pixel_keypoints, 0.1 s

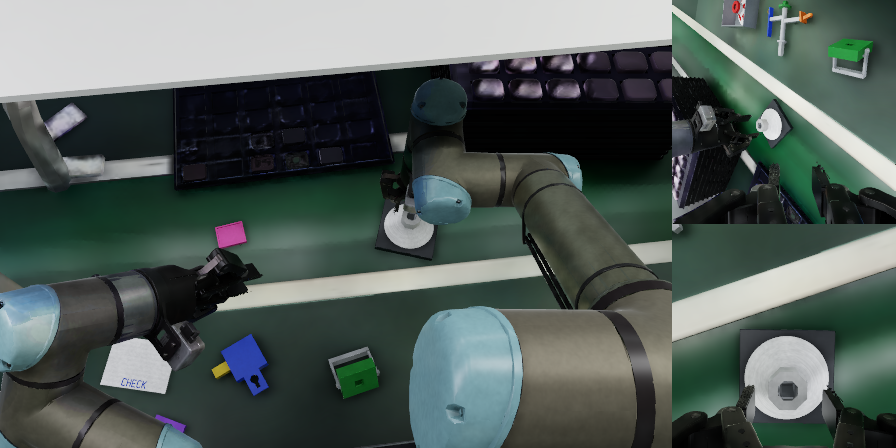R 147 -29 1049, 0 45 89, -97 -20 10, 57. L -129 78 771, 57 -7 82, -57 68 46, 29. Camera 1024, 0 -43 -90

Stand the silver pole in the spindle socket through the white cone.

R588413472599471475558459475 L339606500400597499416568501
